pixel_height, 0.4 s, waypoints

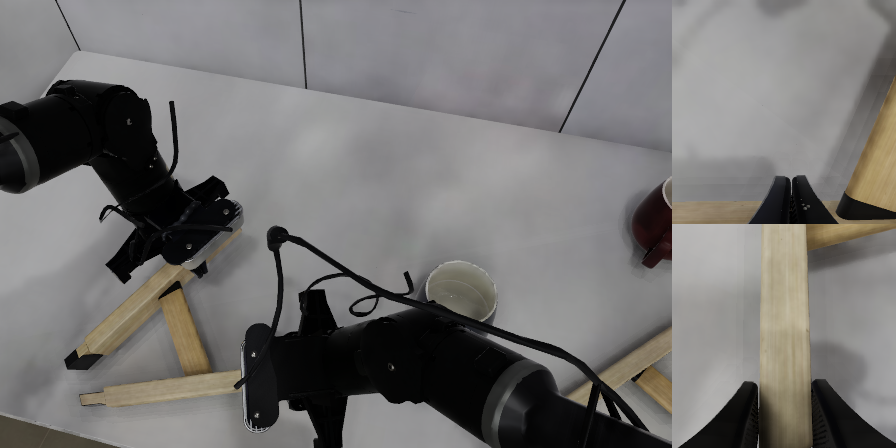R -52 562 187, -50 84 19, -12 -29 95, 22. L -160 548 306, 18 98 -10, -66 4 -75, 0. Camera 625, 0 83 55, 100 0 0

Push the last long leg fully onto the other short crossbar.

R275384042506506500478 L178255040511491506500
